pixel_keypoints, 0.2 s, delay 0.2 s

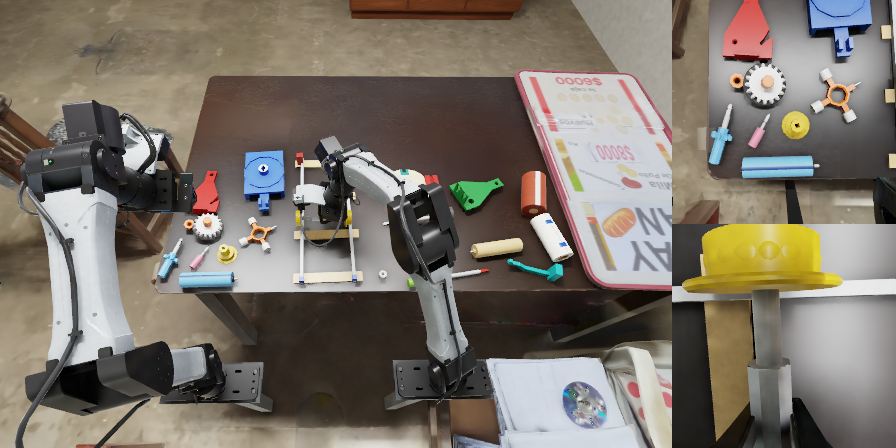R -32 -16 933, -31 50 81, -5 -86 51, 16. L -315 -48 648, -2 6 100, 100 -2 2, 98. Camera 843, 2 -51 -86

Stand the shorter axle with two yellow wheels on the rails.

R506456507491498510491489501 L294446500
